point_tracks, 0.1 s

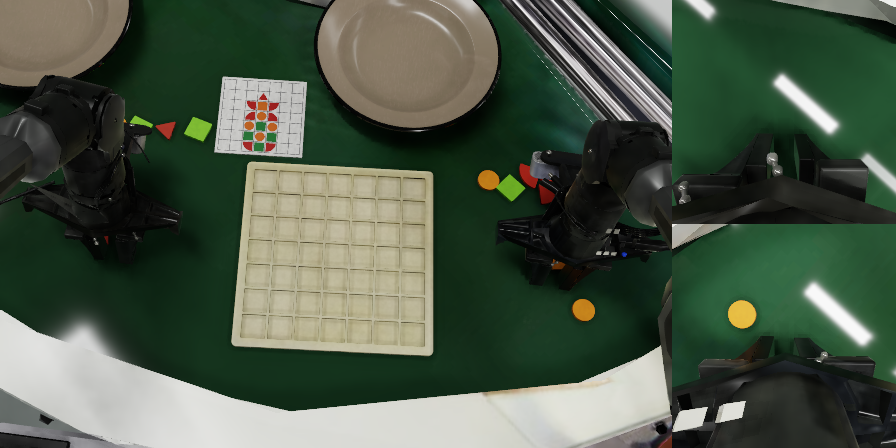R 247 59 906, -8 59 81, -99 -13 0, 18. L -250 28 888, -8 57 82, -99 -13 -1, 17. Camera 865, 5 -36 -93
0: (588.4, 212.6, 0.809)
1: (569.8, 278.2, 0.906)
2: (536.6, 273.7, 0.906)
10: (93.9, 183.1, 0.790)
11: (95.5, 247.0, 0.888)
12: (128.6, 251.4, 0.888)

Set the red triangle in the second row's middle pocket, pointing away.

0: (588.3, 212.4, 0.809)
1: (569.5, 278.1, 0.906)
2: (536.9, 273.7, 0.906)
10: (98.3, 172.4, 0.798)
11: (99.2, 239.1, 0.895)
12: (131.9, 243.6, 0.895)
